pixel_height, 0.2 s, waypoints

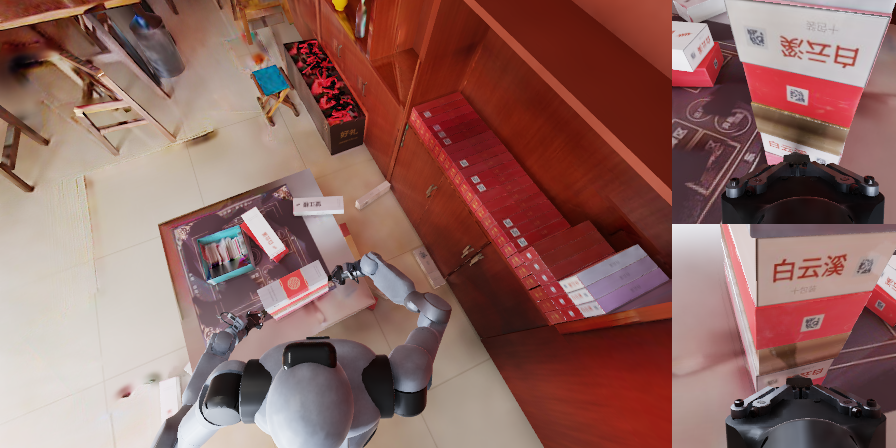R -50 1477 389, -70 71 -4, -18 -12 98, 0. L -309 1478 248, 44 71 55, 77 2 -64, 0. Camera 1551, 0 91 42, 100 0 0

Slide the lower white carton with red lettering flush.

R325280073500500501500 L270311072500501498500
